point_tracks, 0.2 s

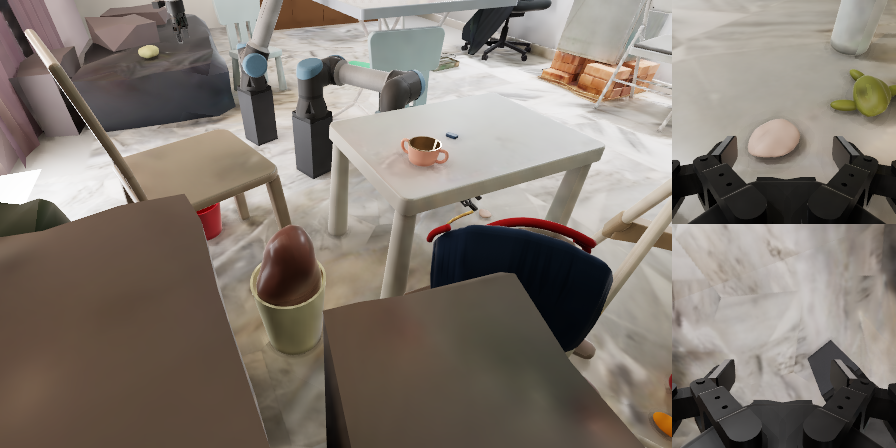R -697 -846 1665, 3 77 64, -2 -64 77, 85. L 621 -89 1597, 73 68 7, -46 56 -69, 85. Camera 1009, -1 -77 -64
0: (175.7, 9.1, 1.588)
1: (180.3, 42.1, 1.625)
2: (187.1, 36.3, 1.706)
10: (458.3, 184.7, 1.589)
11: (475.1, 210.0, 1.561)
12: (479.7, 197.6, 1.633)

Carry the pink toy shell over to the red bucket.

0: (175.7, 9.1, 1.588)
1: (180.4, 42.1, 1.625)
2: (187.2, 36.4, 1.706)
10: (464.7, 193.0, 1.587)
11: (483.7, 217.0, 1.574)
12: (483.1, 203.2, 1.652)
